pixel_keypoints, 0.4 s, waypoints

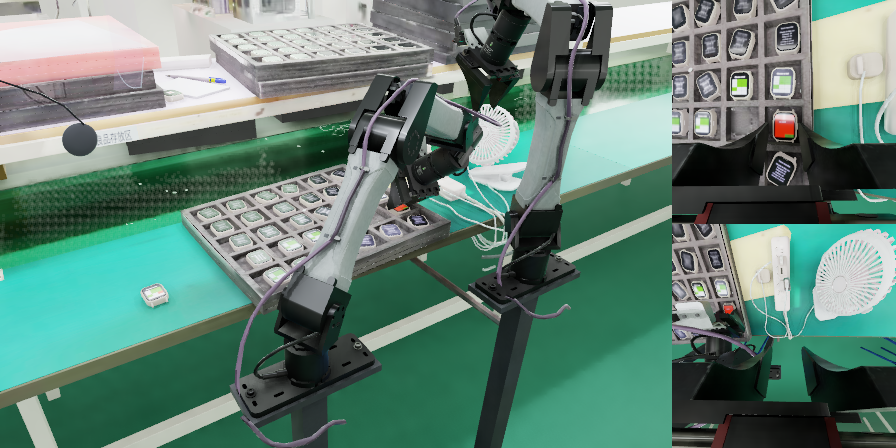R 316 -259 1127, -23 60 76, 85 -25 46, 47. L 139 -50 1153, -54 25 81, 80 -15 58, 46. Camera 584, 0 -86 -50

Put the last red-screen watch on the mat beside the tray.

R674249500636323501657317499 L594440507571469504551477509
